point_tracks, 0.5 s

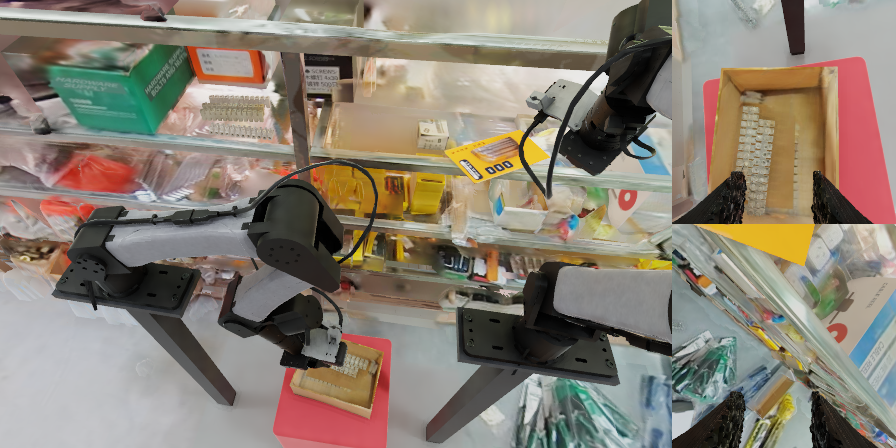R 380 -107 574, 34 16 93, 67 -73 -11, 35. L -19 272 779, 58 56 59, -27 82 -50, 35. Camera 1243, 0 -62 -78
0: (613.6, 120.3, 0.463)
1: (572.8, 166.9, 0.577)
2: (599.8, 139.5, 0.571)
10: (288.4, 333.7, 0.707)
11: (322.8, 369.6, 0.765)
12: (330.3, 343.0, 0.793)

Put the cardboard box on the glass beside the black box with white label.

0: (609.3, 126.4, 0.466)
1: (564.0, 177.9, 0.578)
2: (587.7, 151.3, 0.579)
10: (275.1, 352.8, 0.742)
11: (305.5, 390.1, 0.795)
12: (314.1, 364.4, 0.826)
